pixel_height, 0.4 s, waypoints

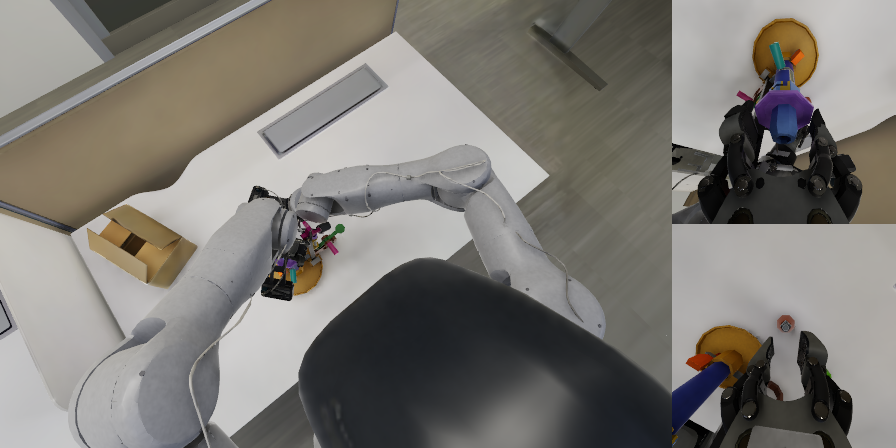R -160 911 313, -49 86 13, 24 -1 97, 34. L -124 807 176, 2 100 2, -99 1 16, 69. Camera 1007, 0 95 30, 100 0 0

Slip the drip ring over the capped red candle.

R282215096500500500499 L288254187499500500476
